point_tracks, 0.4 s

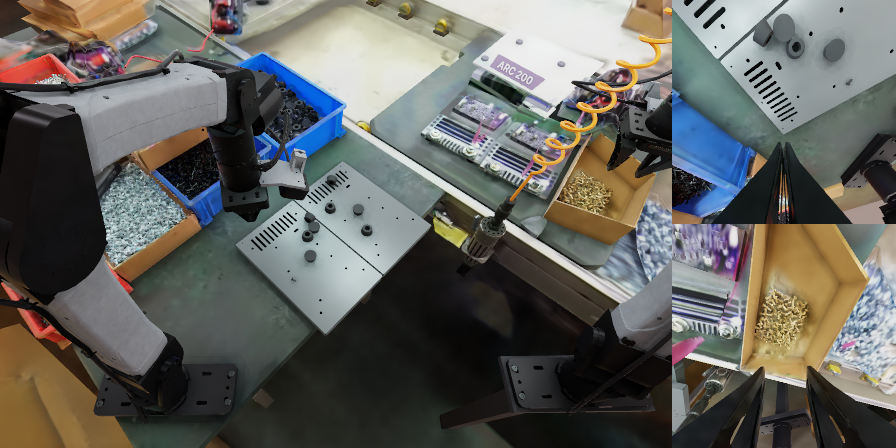R 516 -102 646, -2 55 83, 93 32 -19, 44. L -147 -17 624, -4 59 80, 24 79 -57, 5. Camera 614, 0 -54 -84
0: (681.4, 111.7, 0.546)
1: (607.3, 161.3, 0.652)
2: (646.3, 171.6, 0.639)
10: (238.1, 163.1, 0.527)
11: (251.2, 219.6, 0.617)
12: (249.7, 208.6, 0.631)

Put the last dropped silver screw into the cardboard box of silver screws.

0: (681.4, 111.7, 0.545)
1: (607.0, 161.2, 0.652)
2: (646.7, 171.7, 0.639)
10: (186.0, 155.6, 0.510)
11: (211.2, 210.5, 0.605)
12: (208.6, 201.6, 0.615)
